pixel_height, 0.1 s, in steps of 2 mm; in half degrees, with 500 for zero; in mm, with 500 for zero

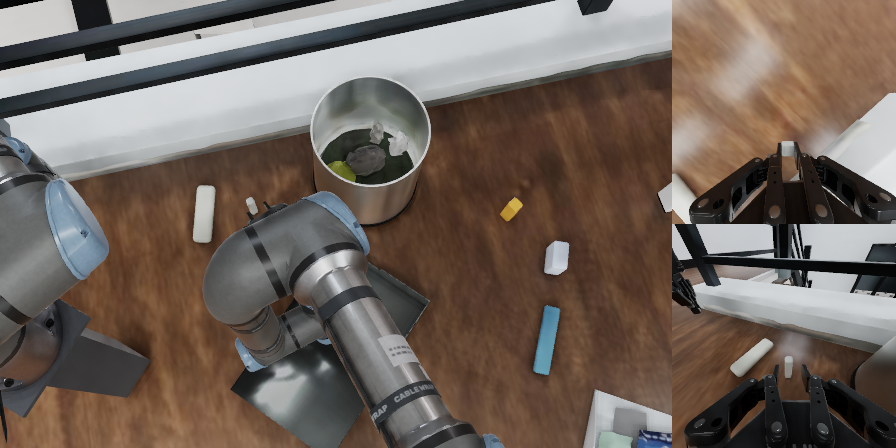R -166 1489 449, -44 60 67, 84 0 55, 39. L -591 1521 471, 0 100 0, -85 0 52, 21. Camera 1597, 0 96 27, 100 0 0

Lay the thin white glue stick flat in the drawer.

R258214044500509500501 L069207038500500500479
